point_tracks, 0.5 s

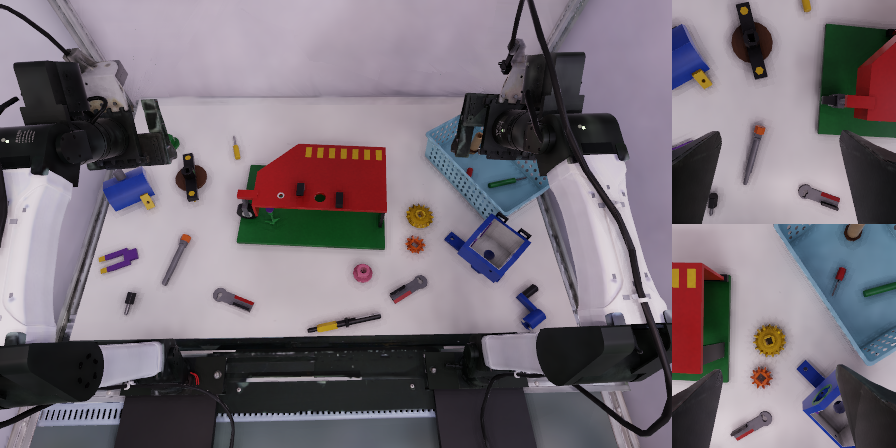R 263 -145 689, -8 -32 94, 100 2 9, 85. L -339 -128 673, 3 -32 95, 100 -7 -6, 85. Camera 837, 1 -47 -88
0: (515.0, 153.9, 0.576)
1: (452.4, 143.4, 0.684)
2: (507.6, 145.8, 0.694)
10: (104.8, 163.8, 0.560)
11: (174.7, 150.0, 0.670)
12: (117.7, 154.5, 0.676)

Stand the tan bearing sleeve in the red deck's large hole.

0: (509.2, 134.8, 0.636)
1: (467.1, 126.2, 0.748)
2: (498.6, 130.0, 0.750)
10: (104.9, 164.0, 0.560)
11: (174.6, 149.8, 0.671)
12: (117.7, 154.4, 0.677)
